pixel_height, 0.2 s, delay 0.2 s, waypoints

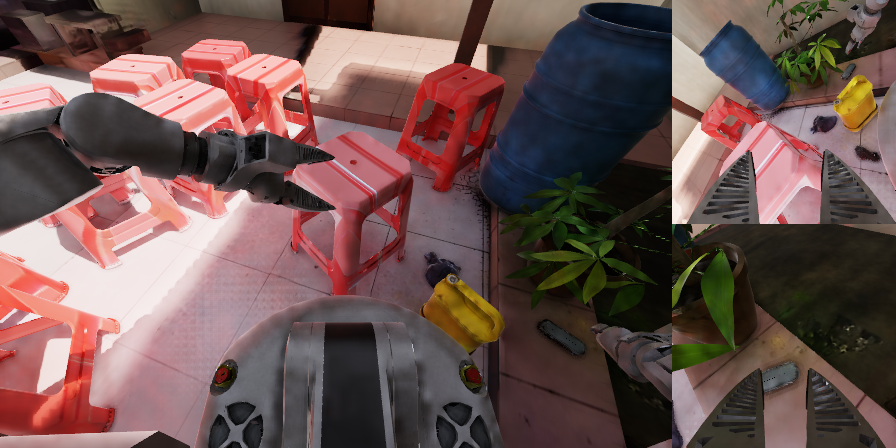R 690 718 207, 48 80 37, 45 14 -88, 58. L -15 359 402, 69 58 43, 3 57 -82, 90. Base. Head 0 50. Camera 881, 0 77 64, 100 0 0

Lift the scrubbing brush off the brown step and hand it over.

R605342155500498500484 L328183522499500500499 B500499501
